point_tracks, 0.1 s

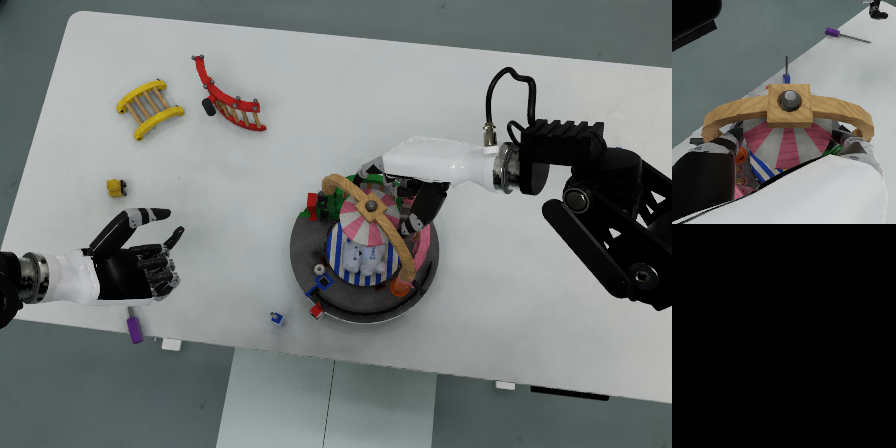R 52 -12 648, -58 66 47, -64 -73 23, 72, tips -26 118 206, -29 201 209, -39 127 163, -60 130 156, -82 134 150. L -215 -2 657, 60 -72 34, 13 50 85, 37, tips 28 111 189, 30 183 200, 37 127 148, 58 132 142, 80 136 135. Camera 773, -1 -29 -96
0: (440.4, 146.1, 0.591)
1: (400.9, 241.4, 0.637)
2: (353.4, 189.4, 0.658)
3: (-0.026, 0.118, 0.206)
4: (-0.029, 0.201, 0.209)
5: (-0.039, 0.127, 0.163)
6: (-0.060, 0.130, 0.156)
7: (-0.082, 0.134, 0.150)
10: (101.0, 293.3, 0.617)
11: (179.5, 232.9, 0.681)
12: (161.9, 210.8, 0.633)
13: (0.028, 0.111, 0.189)
14: (0.030, 0.183, 0.200)
15: (0.037, 0.127, 0.148)
16: (0.058, 0.132, 0.142)
17: (0.080, 0.136, 0.135)

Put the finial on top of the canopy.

0: (441.2, 143.9, 0.586)
1: (389.8, 227.4, 0.637)
2: (364.8, 200.0, 0.648)
10: (101.1, 293.5, 0.617)
11: (179.9, 233.5, 0.683)
12: (161.3, 210.2, 0.632)
